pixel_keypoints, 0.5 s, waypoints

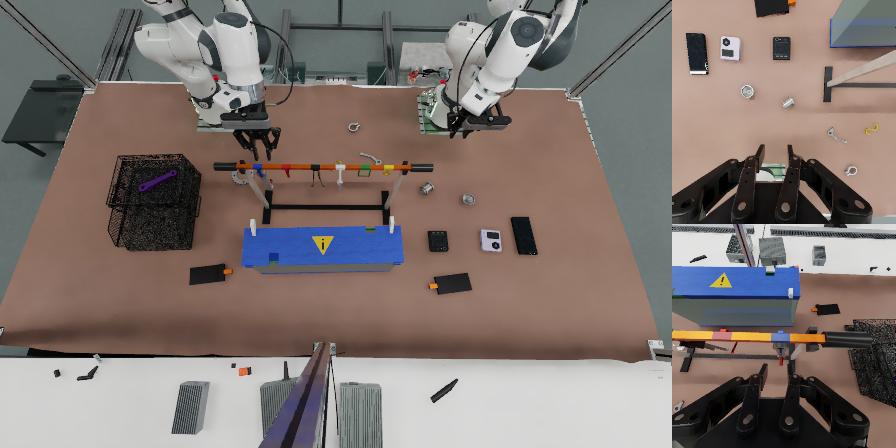R -229 -212 849, 1 69 72, -100 1 0, 36. L 413 -303 912, 0 32 95, -100 -2 1, 40. Camera 1050, 0 -31 -95

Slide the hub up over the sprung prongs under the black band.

R417334492436391494416390494 L639328500613366500630366500
